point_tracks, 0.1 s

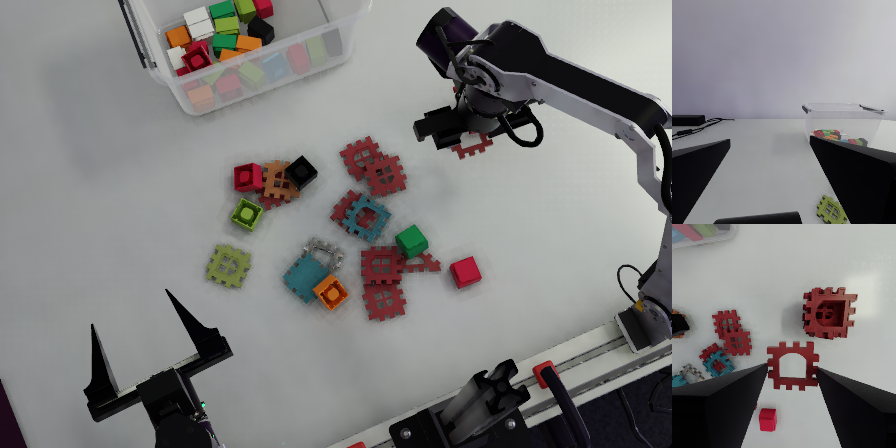R 172 -113 1366, -3 26 96, 95 -30 11, 52. L -229 105 1202, -45 -84 31, 89 -43 14, 88. Camera 1381, 0 -27 -96
0: (486.3, 101.2, 1.250)
1: (444.4, 144.3, 1.362)
2: (496.5, 128.0, 1.370)
10: (176.2, 411.9, 1.165)
11: (176.5, 295.9, 1.209)
12: (88.7, 338.3, 1.194)

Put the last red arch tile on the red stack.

0: (492.5, 80.1, 1.257)
1: (457.7, 122.3, 1.371)
2: (496.9, 110.6, 1.376)
